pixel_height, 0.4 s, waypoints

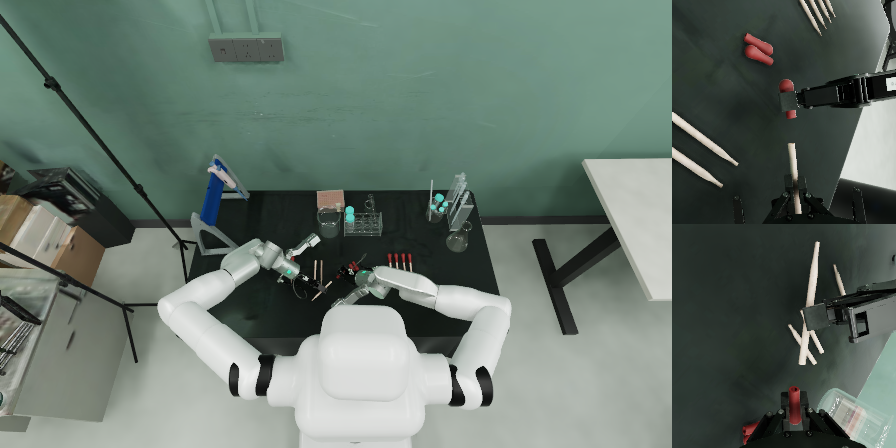R 5 1224 538, -52 73 44, -61 -68 41, 11. L -63 1221 481, 67 72 -18, 54 -65 -54, 5. Camera 1283, -1 85 53, 100 1 0

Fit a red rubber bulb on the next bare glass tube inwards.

R338276059500515510489 L322288063500501500495
